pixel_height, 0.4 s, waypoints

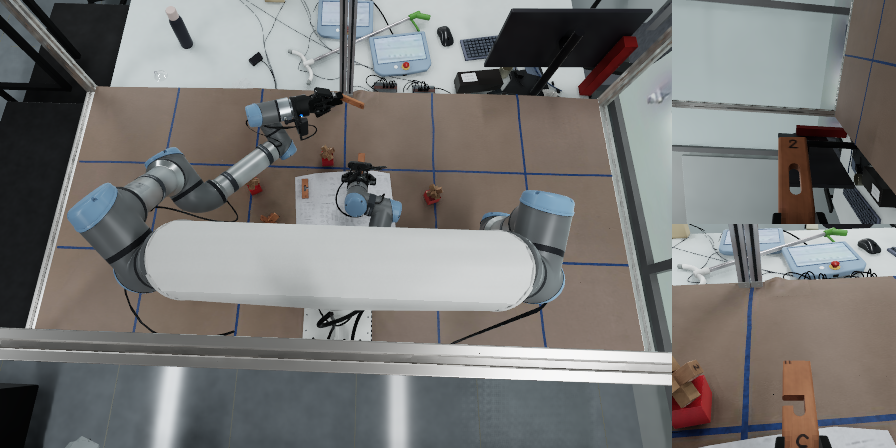R 86 1486 691, 10 70 71, 99 -2 -13, 27. L 2 1225 855, 96 7 27, -6 100 -6, 27. Camera 1635, -1 95 30, 100 1 0

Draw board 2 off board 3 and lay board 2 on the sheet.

R381190061503483500473 L339099410500500500473
